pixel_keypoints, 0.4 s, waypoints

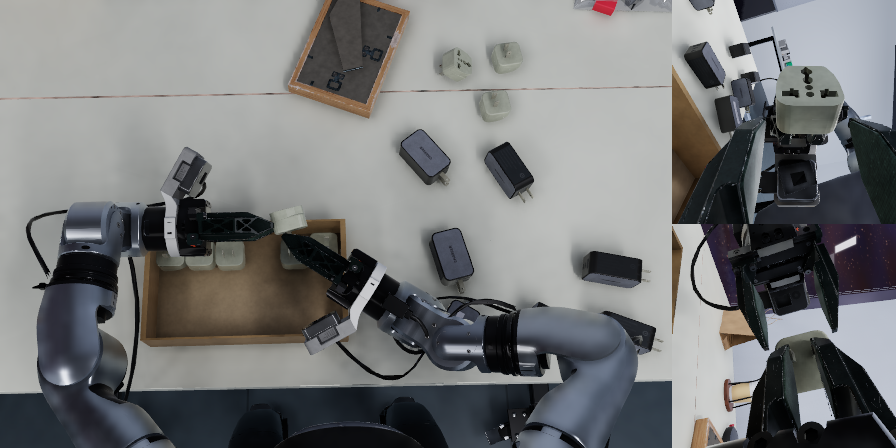R -48 19 796, -85 -53 3, 1 -6 -100, 14. L -78 3 796, 100 -2 0, -1 -6 -100, 46. Camera 917, 0 -31 -95

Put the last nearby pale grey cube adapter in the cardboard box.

R548612500457526494455525506 L308506500413502499420506505
